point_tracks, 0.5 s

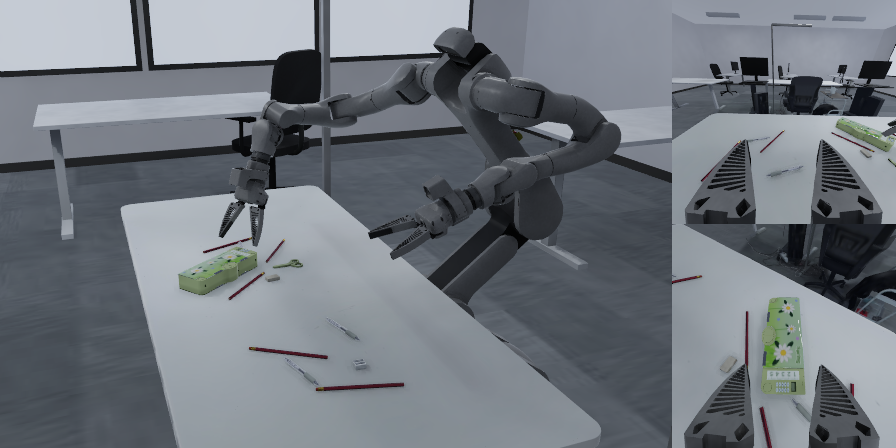R -295 45 2084, -25 97 -7, -84 -19 51, 119. L 115 49 1682, -88 45 -18, -35 -34 87, 119. Camera 850, 0 -94 -34
0: (248.7, 200.5, 2.091)
1: (256.4, 243.4, 2.048)
2: (220.9, 234.3, 2.119)
10: (425.2, 222.3, 1.703)
11: (371.8, 234.1, 1.742)
12: (395.2, 255.2, 1.621)

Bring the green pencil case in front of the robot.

0: (248.9, 205.9, 2.096)
1: (256.4, 248.7, 2.052)
2: (221.1, 239.5, 2.122)
